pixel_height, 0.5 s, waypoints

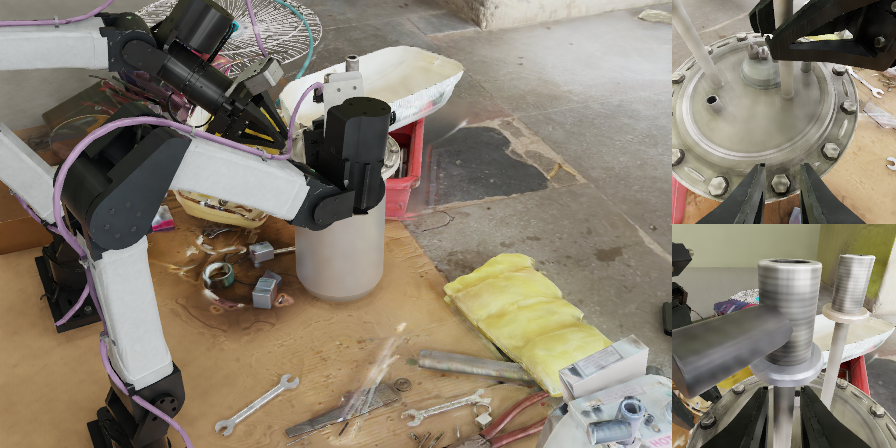R -7 561 1034, -19 5 98, 98 -4 19, 17. L -82 597 1057, 81 55 -21, -27 4 -96, 19. Camera 859, 0 58 82, 100 0 0

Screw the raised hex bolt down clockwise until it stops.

R328121298500497498483 L280130269496447497501
